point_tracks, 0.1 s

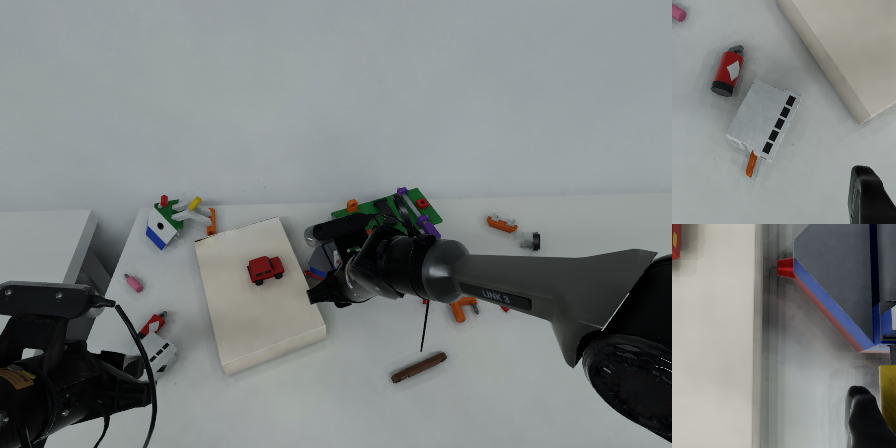R 20 99 656, -15 27 95, 93 -29 23, 26. L -218 147 431, 11 10 99, 99 7 -11, 14. Camera 585, -3 -68 -73
0: (364.7, 274.8, 0.542)
1: (334.9, 291.5, 0.651)
2: (361.9, 282.1, 0.661)
10: (28.0, 404.2, 0.313)
11: (140.5, 367.7, 0.430)
12: (110.0, 364.1, 0.433)

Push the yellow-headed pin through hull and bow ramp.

0: (365.6, 273.8, 0.533)
1: (334.9, 291.0, 0.642)
2: (362.9, 281.4, 0.652)
10: (28.1, 404.2, 0.313)
11: (141.2, 367.7, 0.429)
12: (109.6, 364.0, 0.433)
